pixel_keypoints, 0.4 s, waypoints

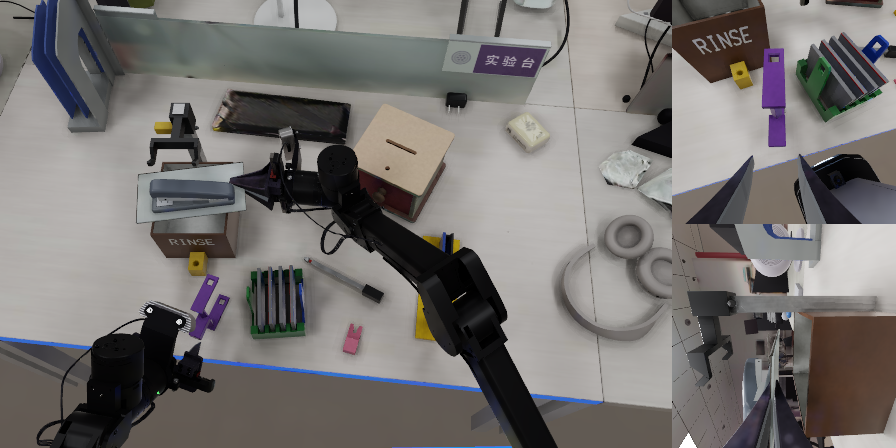R -167 -71 950, -99 -10 10, 3 48 88, 2. L -237 187 878, 24 -27 93, 94 31 -15, 41. Camera 953, -1 -44 -90

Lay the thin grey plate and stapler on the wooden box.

R483464467411446466412454463 L306740500368689500331667501
